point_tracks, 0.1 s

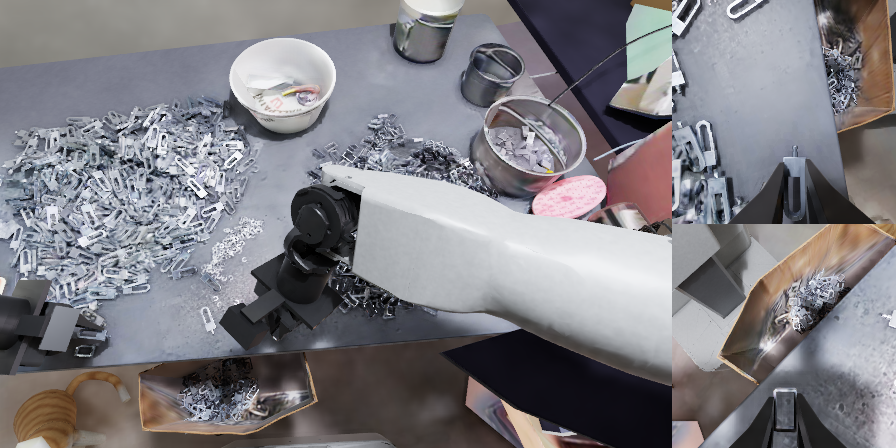R -76 142 495, -35 75 57, -75 -58 31, 14. L -326 147 484, 44 38 82, -10 92 -37, 13. Camera 559, 3 -42 -91
0: (306.8, 268.5, 0.427)
1: (289.0, 336.3, 0.490)
2: (271.7, 319.9, 0.500)
10: (-19.1, 319.4, 0.386)
11: (87.6, 346.8, 0.478)
12: (96.3, 321.5, 0.490)

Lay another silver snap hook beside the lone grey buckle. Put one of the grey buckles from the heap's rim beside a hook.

0: (283.4, 272.0, 0.427)
1: (263.0, 336.6, 0.491)
2: (250.3, 321.8, 0.500)
10: (-11.9, 311.0, 0.391)
11: (89.0, 344.3, 0.480)
12: (99.5, 323.7, 0.490)
